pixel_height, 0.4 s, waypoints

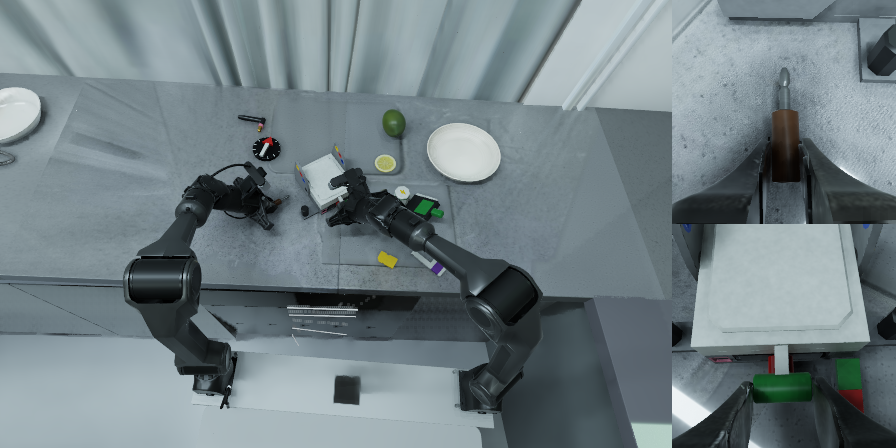R 33 822 486, -32 78 54, 85 -1 52, 32. L -155 851 502, 49 80 34, 57 0 -82, 13. Camera 873, 1 88 47, 100 -1 0

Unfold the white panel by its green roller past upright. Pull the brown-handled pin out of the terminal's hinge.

R343189112510498506468 L271208011501503501487
